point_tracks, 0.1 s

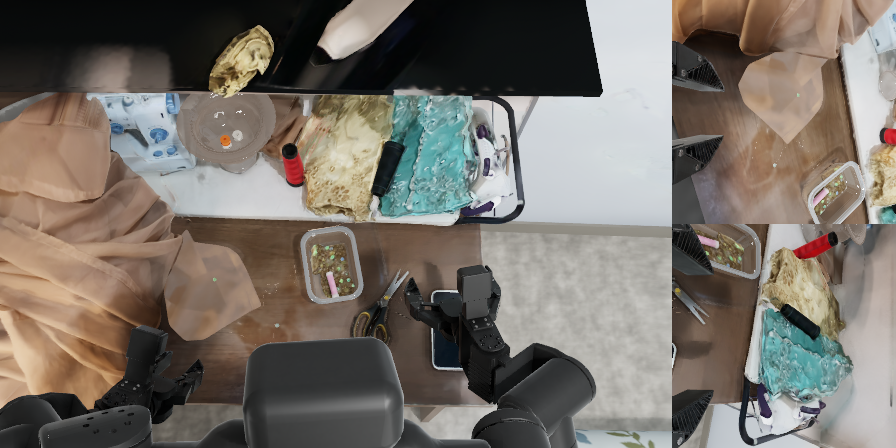R 191 86 1107, -16 -48 86, 98 -15 9, 108. L -265 241 1067, 16 -16 98, 96 26 -11, 48. Camera 1223, -1 -40 -91
0: (465.5, 312.8, 1.003)
1: (408.0, 277.9, 1.101)
2: (477.3, 266.6, 1.113)
10: (150.9, 392.9, 0.950)
11: (200.7, 369.2, 1.063)
12: (164.0, 358.0, 1.071)

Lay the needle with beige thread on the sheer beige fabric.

10: (149.9, 405.3, 0.944)
11: (200.1, 380.4, 1.057)
12: (163.0, 369.3, 1.065)
